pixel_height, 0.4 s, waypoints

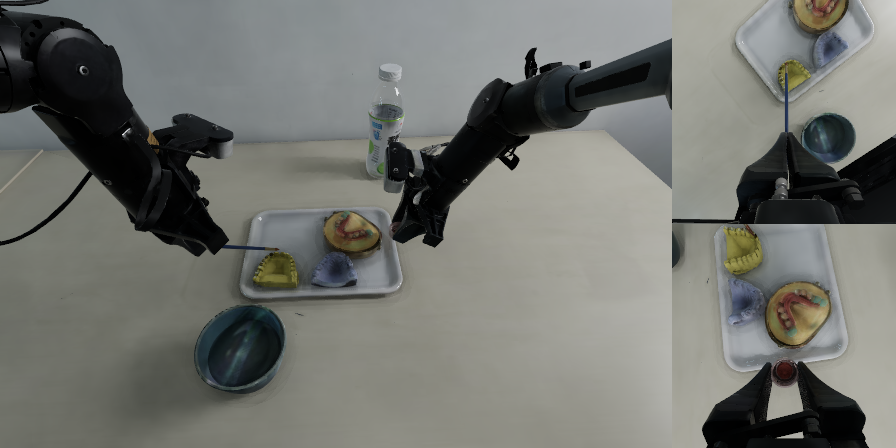R 98 401 391, -44 90 5, 10 0 100, 31. L -170 300 273, 10 98 16, 79 2 -61, 3. Camera 464, -1 71 71, 100 2 0

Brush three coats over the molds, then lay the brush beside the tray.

R401227062500500500492 L199243157500499499497
